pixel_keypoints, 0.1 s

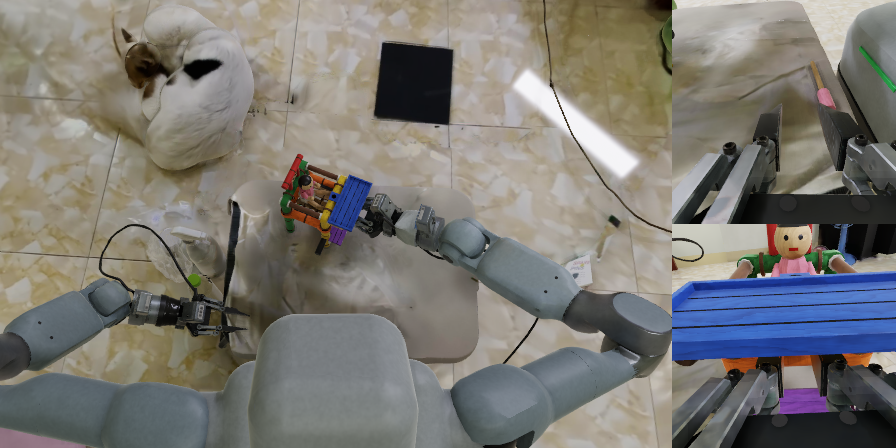R 1 -41 1238, -89 -27 38, 39 -86 32, 20. L -208 222 1232, 92 19 33, -8 94 -32, 29. Camera 1285, 0 -35 -94

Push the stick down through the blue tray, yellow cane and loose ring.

R549494500498481501503465499 L361665516414685513416658512
